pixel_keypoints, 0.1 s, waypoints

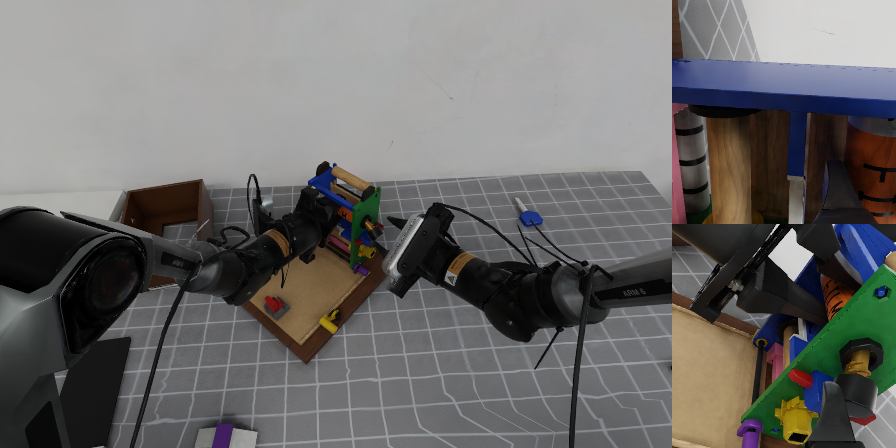R 81 16 590, -60 -34 72, 56 -82 8, 40. L 0 -27 643, 65 -45 61, 9 -76 -65, 28. Camera 597, -3 -66 -75

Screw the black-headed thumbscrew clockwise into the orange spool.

R611561503538540503560489503 L449526501500469514499483486
